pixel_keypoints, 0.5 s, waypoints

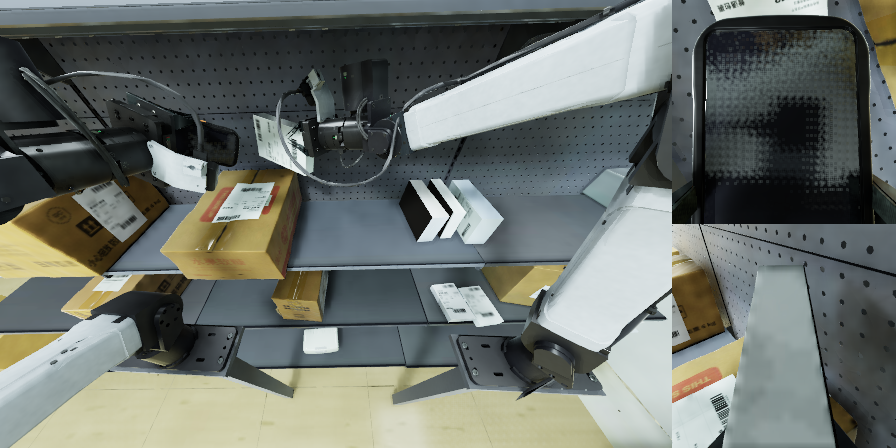R -93 -200 429, -84 -20 50, 53 -52 67, 27. L -263 -152 337, 17 -53 83, -38 74 55, 71. Camera 417, -2 -71 -70

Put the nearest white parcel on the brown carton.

R471368609425389579432382553 L279391495359390469356331484
